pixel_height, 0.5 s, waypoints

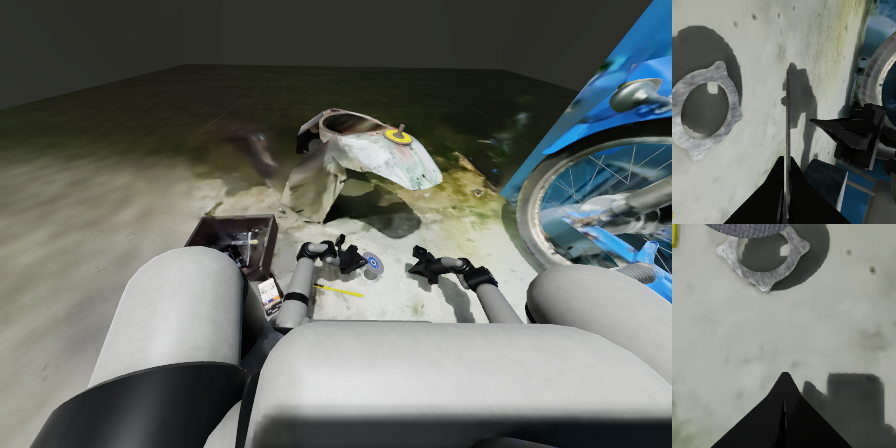R 302 667 370, -61 76 23, 35 0 94, 0. L 117 625 388, 84 50 21, 49 -86 11, 2. Base. Camera 739, 1 73 68, 100 -1 0

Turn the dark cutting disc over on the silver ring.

R411272072500500500500 L364265090500500499498
